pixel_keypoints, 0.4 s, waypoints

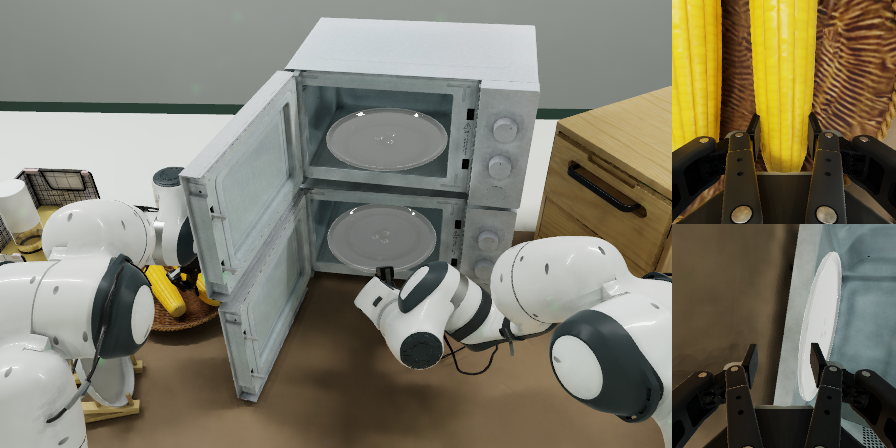R 98 137 1303, -12 -19 97, -10 -97 -21, 52. L -294 138 1353, 0 65 76, 79 -46 39, 41. Camera 967, -4 -79 -61

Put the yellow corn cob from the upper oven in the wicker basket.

R557622499547620500544569499 L361547500375592494367600505
